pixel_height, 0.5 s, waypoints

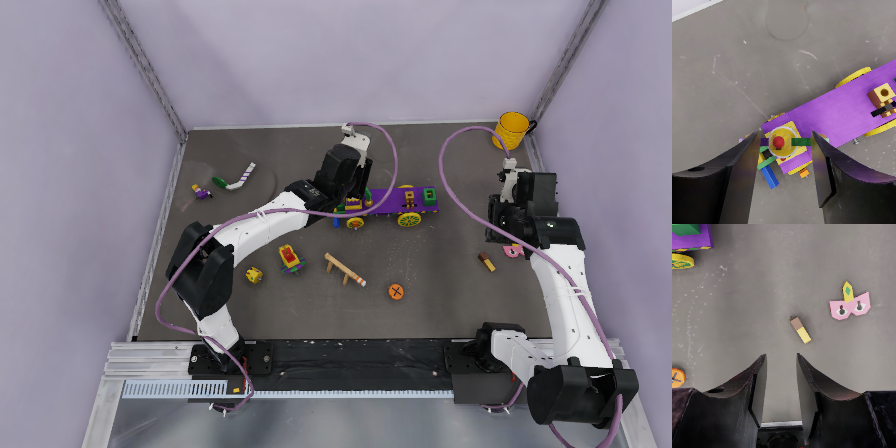R 332 774 410, 3 79 61, 100 0 -5, 26. L 14 772 567, 34 50 80, 91 2 -41, 43. Camera 954, -4 87 49, 100 4 0

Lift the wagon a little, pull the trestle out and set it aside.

R495230181501500500501 L353178183500500500457
